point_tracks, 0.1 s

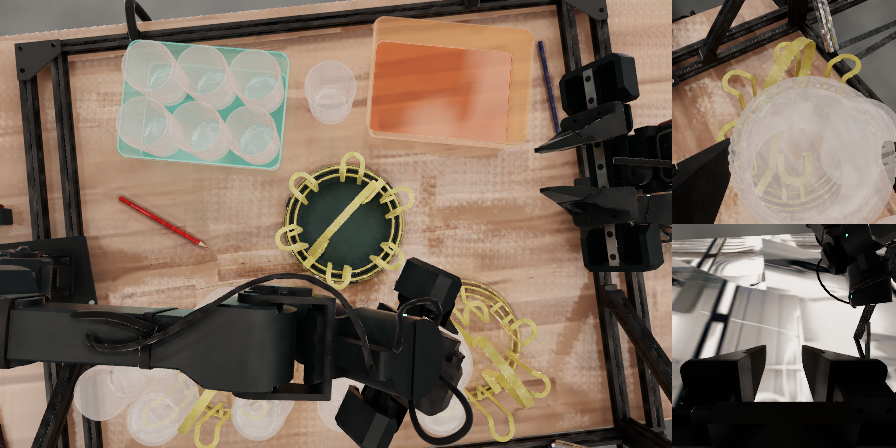R 179 -45 396, -91 8 -41, 11 99 -5, 29. L 108 150 520, 69 33 65, -42 91 -2, 71. Camera 799, 1 -4 -100
0: (641.2, 165.5, 0.445)
1: (545.6, 140.6, 0.397)
2: (553.4, 198.9, 0.394)
10: (363.5, 342.7, 0.442)
11: (417.3, 398.6, 0.519)
12: (451.6, 322.9, 0.520)

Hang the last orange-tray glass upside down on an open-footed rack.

0: (641.1, 165.2, 0.445)
1: (545.4, 139.9, 0.397)
2: (553.3, 199.0, 0.395)
10: (364.0, 343.5, 0.445)
11: (420.4, 393.2, 0.522)
12: (449.4, 329.3, 0.523)
